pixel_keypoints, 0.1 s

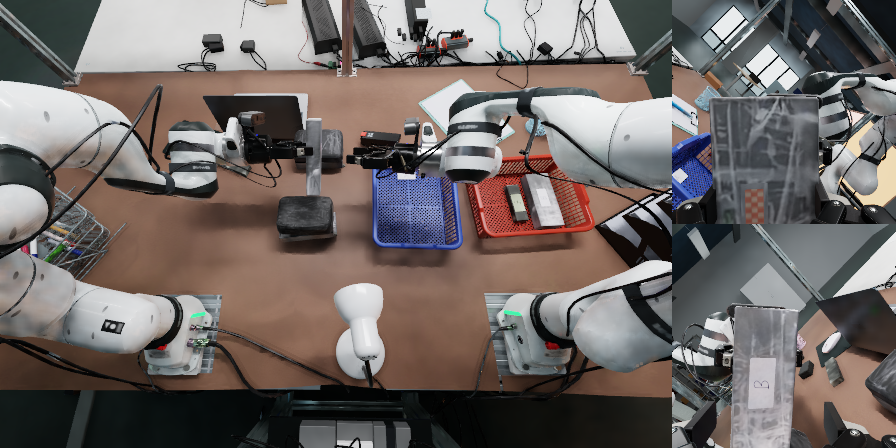R 35 -182 752, -97 -12 21, 24 -43 87, 89. L -60 -197 751, 100 0 -4, -4 40 -92, 73. Camera 933, -2 -32 -95

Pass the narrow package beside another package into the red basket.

R554407506503410505513396513 L439384503483382528484377478
